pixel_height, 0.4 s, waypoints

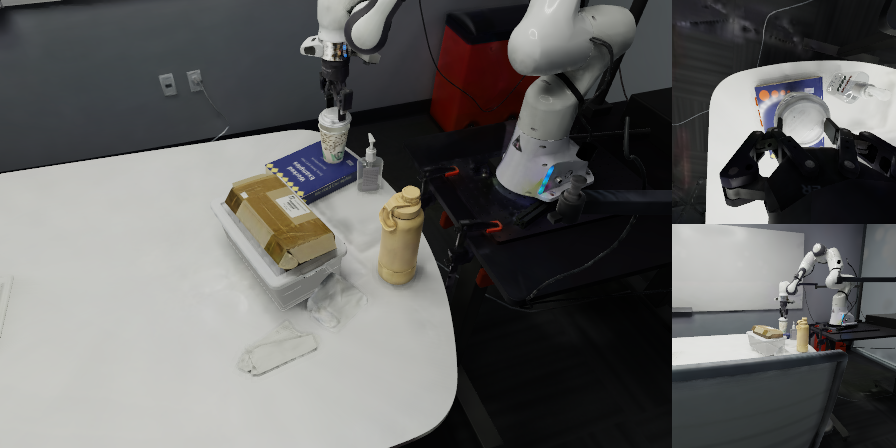R -1 736 1185, 1 100 -2, 49 -3 -87, 65. Camera 935, 0 70 71, 100 0 0

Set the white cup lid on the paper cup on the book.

R335117185502499501460
